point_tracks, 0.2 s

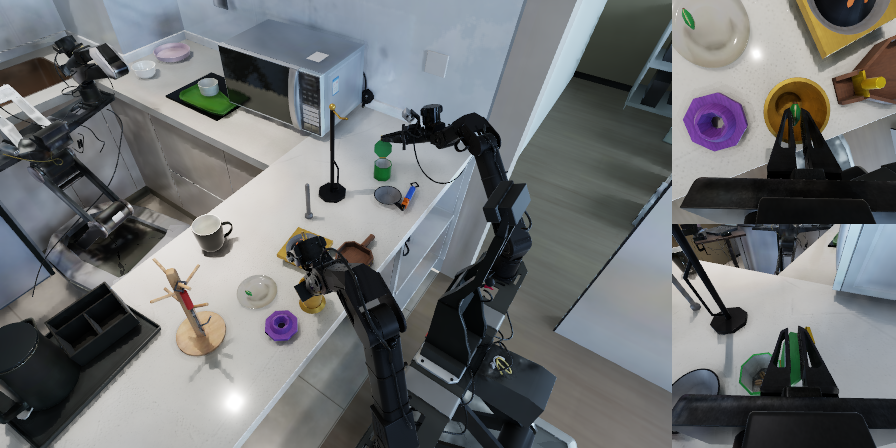R 176 -308 1475, -97 6 23, 13 -66 74, 10. L -66 166 1090, -22 23 95, 84 -45 31, 10. Camera 996, 1 -69 -73
0: (418.6, 135.2, 1.448)
1: (384.6, 140.8, 1.464)
2: (385.0, 136.6, 1.486)
10: (319.7, 282.0, 0.976)
11: (316.1, 283.5, 1.094)
12: (306.5, 289.0, 1.085)

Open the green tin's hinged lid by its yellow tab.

0: (425.2, 137.7, 1.432)
1: (390.6, 146.9, 1.433)
2: (391.2, 136.2, 1.485)
10: (319.9, 281.1, 0.973)
11: (315.8, 282.3, 1.092)
12: (306.9, 287.4, 1.083)
